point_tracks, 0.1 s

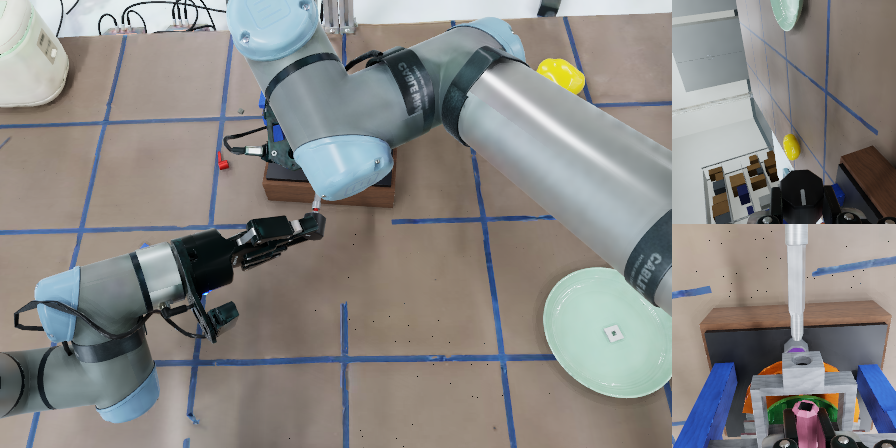R -21 -138 720, 11 12 99, -99 -5 11, 17. L -42 8 678, 87 -28 40, -29 36 89, 30. Camera 802, -5 -42 -91
0: (308.4, 98.1, 0.601)
1: (334.3, 129.3, 0.718)
2: (309.4, 128.5, 0.722)
10: (219.9, 256.3, 0.630)
11: (300.8, 236.0, 0.700)
12: (309.3, 223.2, 0.656)

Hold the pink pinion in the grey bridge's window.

0: (314.3, 98.9, 0.606)
1: (331.0, 130.9, 0.723)
2: (314.0, 129.8, 0.725)
10: (219.9, 256.3, 0.631)
11: (301.7, 234.7, 0.695)
12: (308.2, 224.8, 0.662)
